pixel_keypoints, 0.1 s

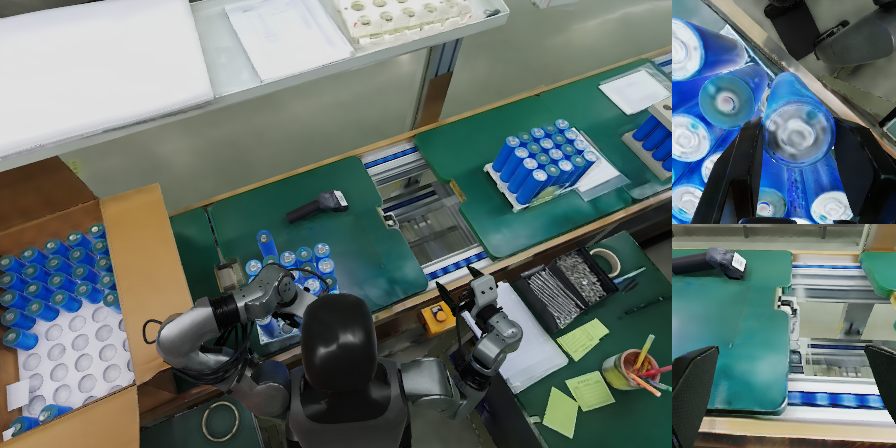R 279 125 956, -43 -62 66, 90 -38 23, 82. L -76 203 892, 22 57 79, -46 78 -42, 38. Camera 1059, -1 -48 -88

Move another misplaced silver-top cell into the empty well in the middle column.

R652638500 L445594513458639518468615509
